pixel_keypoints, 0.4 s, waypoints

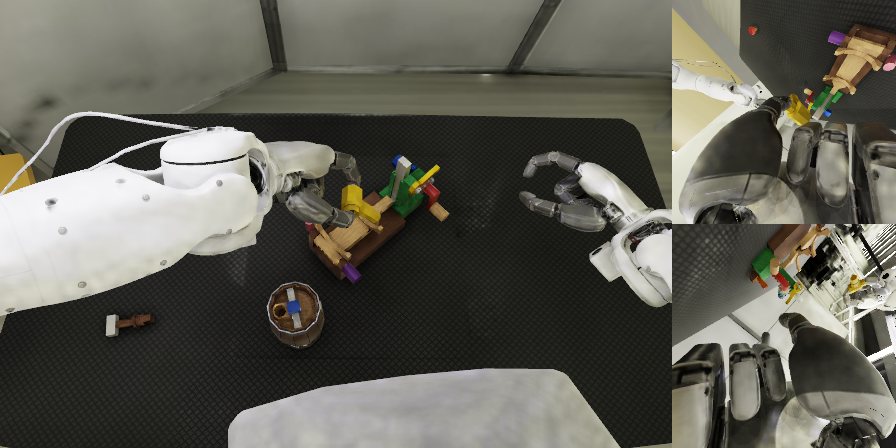R 303 -61 735, -82 -6 57, -32 86 -38, 30, tips -41 -78 199, -37 -112 198, -18 -77 99, 1 -78 93, 19 -85 82. L 18 -23 611, 52 53 67, 2 -79 61, 24, tips -46 82 195, -45 116 197, -21 74 101, -1 77 95, 18 83 84. Camera 786, 0 -42 -91

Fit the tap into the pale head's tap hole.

R778444500693421501687464499t500500500i500500500 L457401419503472440498493473i500500500l500500500
